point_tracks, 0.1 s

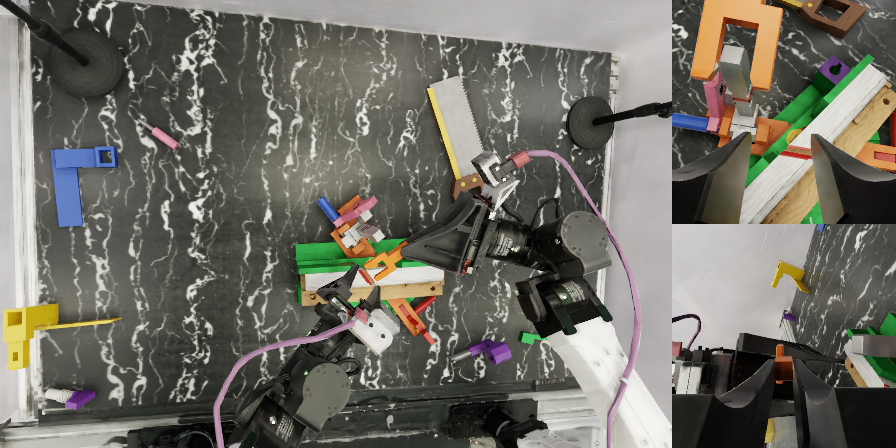R 104 29 534, -98 -22 -3, 4 -30 95, 13. L 46 91 607, 61 -70 39, 72 69 10, 44. Camera 723, 18 6 -98
0: (493.6, 263.6, 0.537)
1: (412.7, 249.4, 0.518)
2: (409.1, 240.8, 0.549)
10: (318.1, 343.1, 0.561)
11: (379.6, 295.0, 0.611)
12: (350.7, 267.8, 0.604)

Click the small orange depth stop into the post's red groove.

0: (498.9, 234.7, 0.557)
1: (422.9, 218.9, 0.534)
2: (419.1, 215.7, 0.553)
10: (304.4, 317.3, 0.578)
11: (372.1, 279.8, 0.618)
12: (347.6, 249.5, 0.610)
